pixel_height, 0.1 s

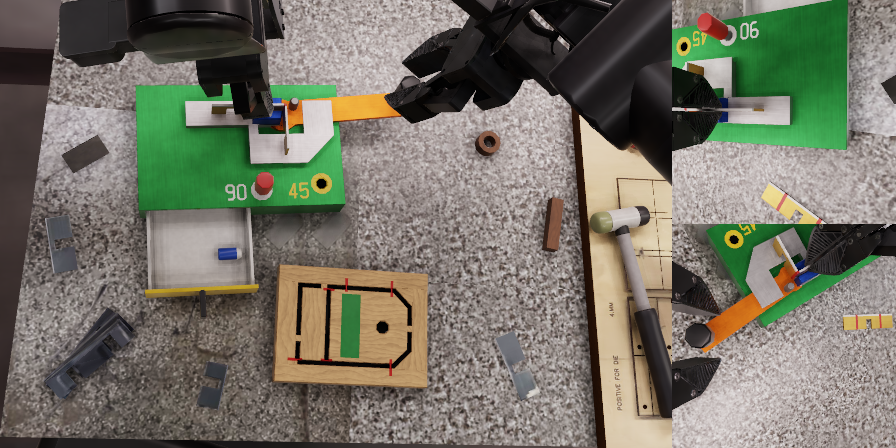R 214 773 342, -31 94 16, 46 1 89, 39. L 63 790 319, 25 97 2, -8 0 100, 2. Camera 866, 17 96 24, 98 -18 0

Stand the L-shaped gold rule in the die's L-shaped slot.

R415075120500500500501 L261096093499500500498
